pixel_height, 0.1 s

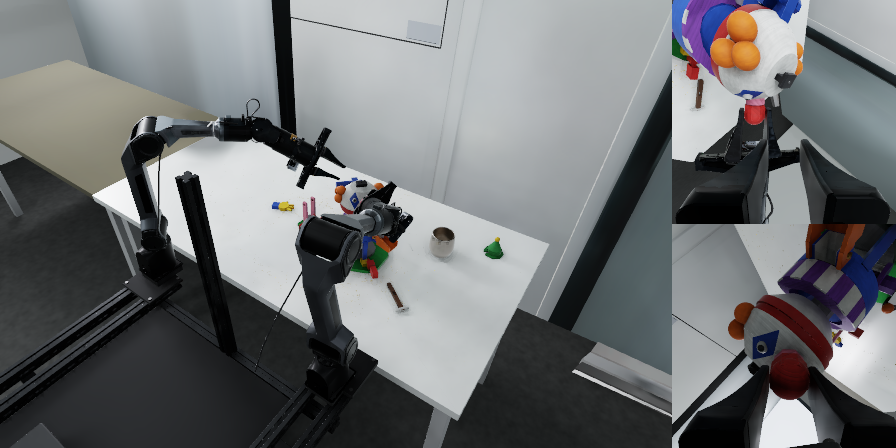R 84 715 955, -14 47 87, -65 62 -44, 31. L 7 632 988, 86 51 -2, 44 -72 54, 27. Camera 948, 0 63 77, 100 -1 0

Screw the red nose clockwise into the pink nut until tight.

R367205230495513523487 L337171316500500500499
